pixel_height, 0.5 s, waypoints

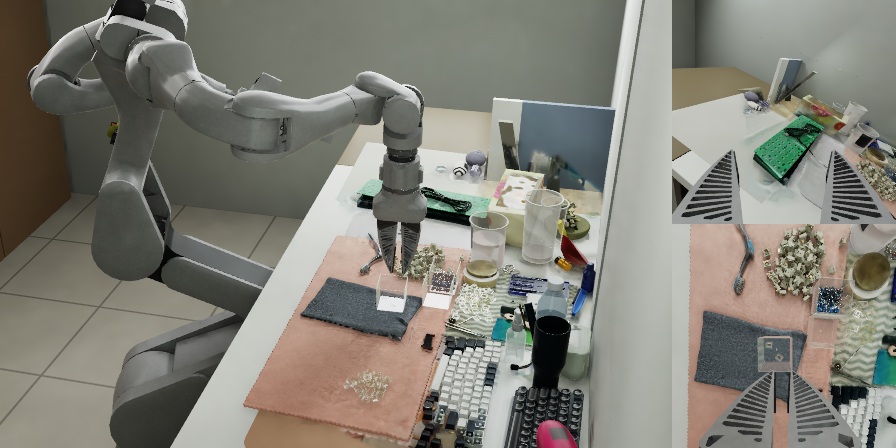R 124 957 1597, 0 100 0, 98 0 -19, 17. L -30 906 2128, 92 39 4, 18 -32 -93, 119. Base. Camera 1071, 0 48 88, 100 0 0

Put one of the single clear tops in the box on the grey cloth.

R398266114500500500501 L324137165500500500499 B525501511
